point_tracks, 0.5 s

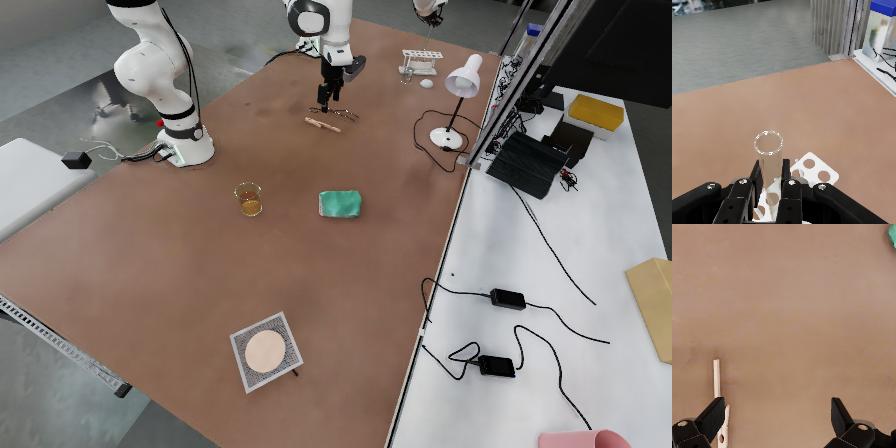R -21 -427 1010, -7 59 81, -45 70 -55, 89. L 485 -1006 1395, 46 -17 87, 74 61 -27, 20. Camera 760, 7 -58 -81
0: (332.2, 72.7, 0.913)
1: (336.8, 99.8, 1.040)
2: (323.0, 113.8, 0.980)
10: (428.5, 11.9, 1.290)
11: (435.8, 25.5, 1.389)
12: (429.2, 22.3, 1.400)

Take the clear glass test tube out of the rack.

0: (332.1, 72.8, 0.913)
1: (336.8, 99.8, 1.040)
2: (323.0, 113.8, 0.980)
10: (421.4, 16.6, 1.252)
11: (426.4, 32.7, 1.358)
12: (425.4, 28.8, 1.358)
